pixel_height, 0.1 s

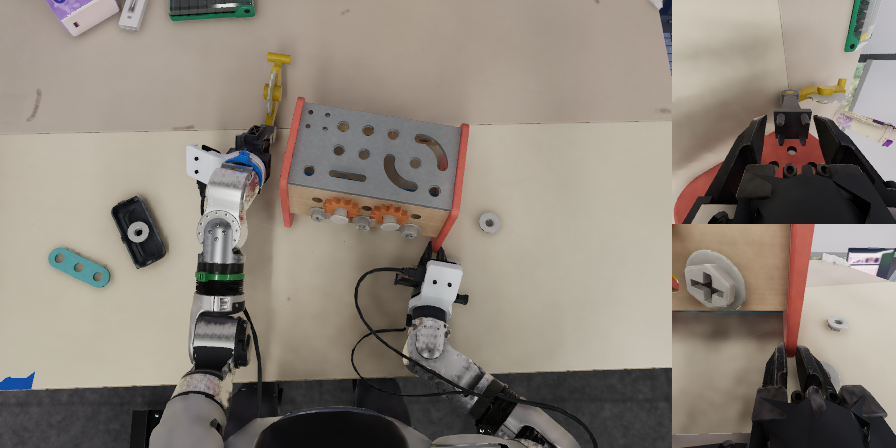R 160 824 182, 17 32 93, 98 0 -18, 11. L -110 790 336, 11 72 69, 11 -70 71, 53. Camera 847, 1 97 26, 100 -1 0

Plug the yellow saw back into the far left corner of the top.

R435249023500500500489 L260146057500500500497
